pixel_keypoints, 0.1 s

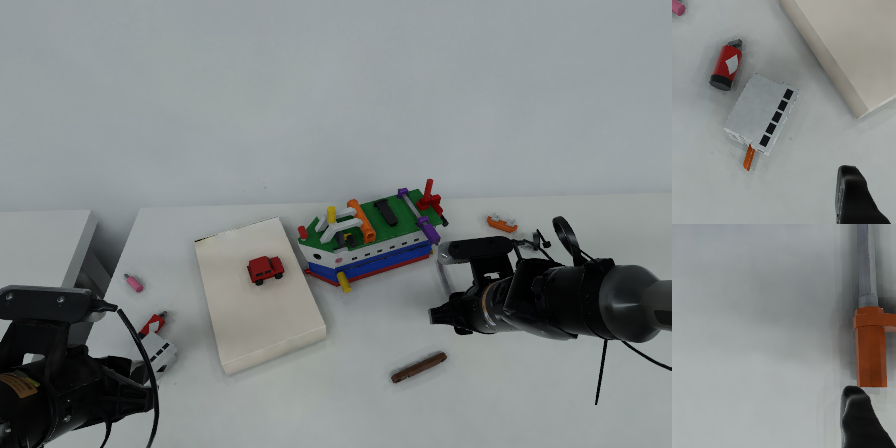R 193 129 605, 0 27 96, 99 -12 4, 30. L -216 151 428, 10 10 99, 99 7 -11, 25. Camera 585, -3 -68 -73

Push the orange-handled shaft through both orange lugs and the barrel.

R658622531614635525644630525 L196775500314720500269712501
